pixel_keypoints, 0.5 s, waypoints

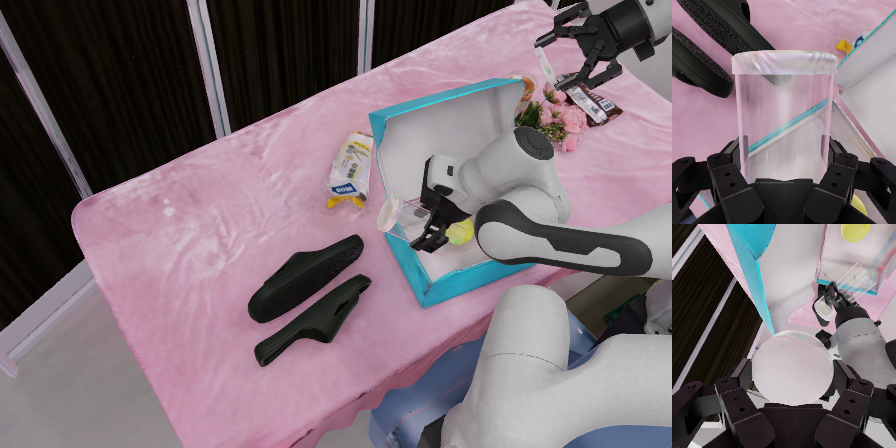R 367 -272 1129, -83 41 37, 34 91 -25, 73. L 160 9 1284, -45 41 79, 18 -82 54, 68. Camera 1213, 0 -55 -84

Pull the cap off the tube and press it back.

R777212499702248495715287503 L602421449577461448578493464
